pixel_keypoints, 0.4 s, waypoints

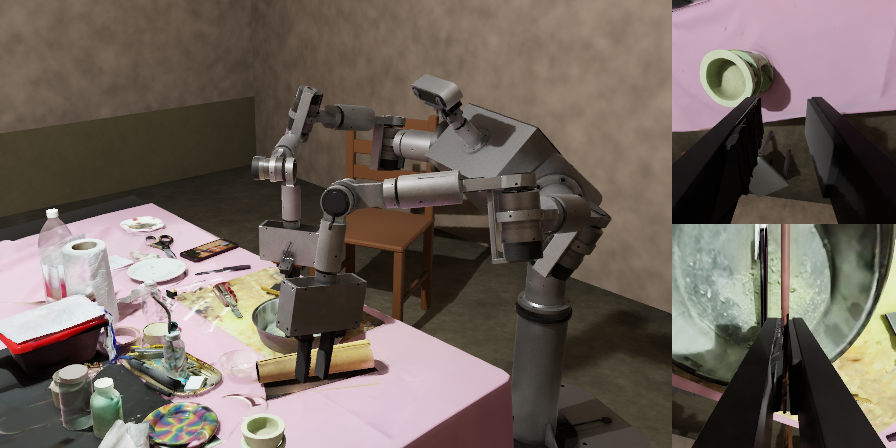R -100 157 1816, -1 94 34, -95 -11 29, 4. L -40 247 1320, -14 96 24, 81 -3 59, 30. Base. Camera 866, 0 -94 -34

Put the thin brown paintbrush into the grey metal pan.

R465540485469614486462612485 L486620500487716499465722501 B500500502
